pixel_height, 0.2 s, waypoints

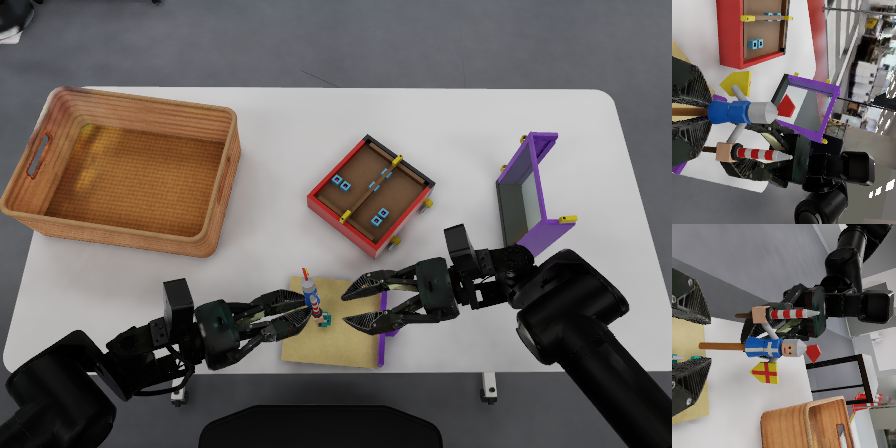R 34 747 170, -93 33 -13, -5 24 97, 32. L -31 740 172, 89 27 36, 43 -27 -86, 9. Camera 872, 2 92 39, 100 -2 0

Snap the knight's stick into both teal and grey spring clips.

R348309125500500500501 L312308135502502498491
